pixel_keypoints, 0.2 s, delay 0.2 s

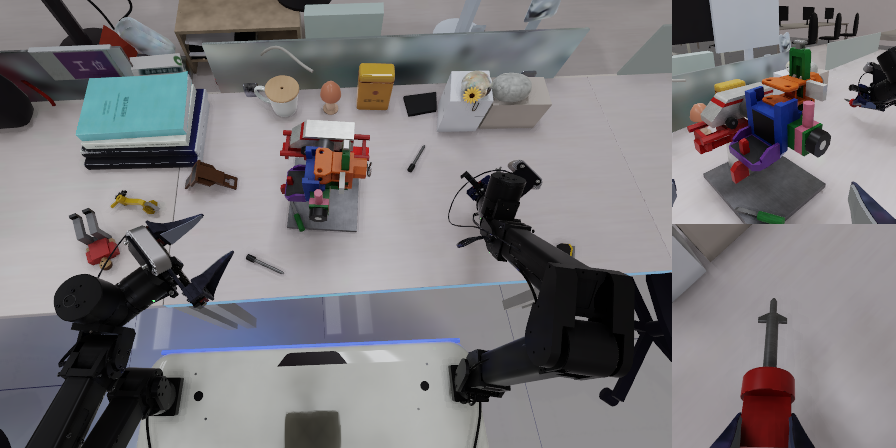R 363 -83 829, 30 -43 85, 71 70 10, 24. L -206 22 578, 74 -62 27, 67 69 -27, 86. Camera 793, 1 -39 -92

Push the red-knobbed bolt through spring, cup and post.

R656470484642426480649433478 L313591500396555499358486501
